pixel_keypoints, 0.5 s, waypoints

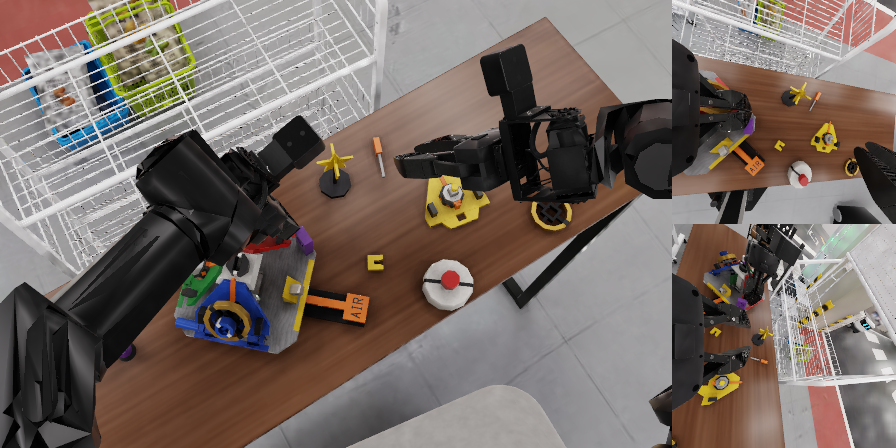R 102 -94 946, -61 -10 79, 75 -40 53, 37. L -69 -2 1019, 28 15 95, 61 74 -30, 0. Camera 1089, 0 -36 -93

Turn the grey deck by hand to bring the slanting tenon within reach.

R641401500558410499589387501 L426481498462512497456496497
